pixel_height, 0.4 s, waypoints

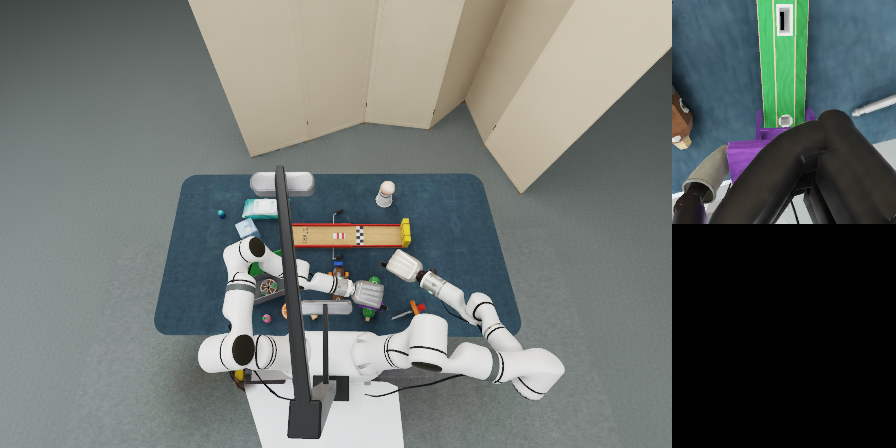R 192 1089 325, -21 98 -2, -82 -17 54, 56, tips -20 89 128, -33 140 146, -32 80 87, -42 81 67, -56 83 55. L 101 1153 220, 6 99 -14, 97 -9 -24, 87, tips -1 78 136, 9 158 144, 18 80 84, 35 78 77, 50 82 63. Camera 1260, -2 90 43, 100 2 0

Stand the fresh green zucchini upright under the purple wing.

R395271170500500500506t500500499i500499500m500500500 L369304091500500500483t500500500i500500500
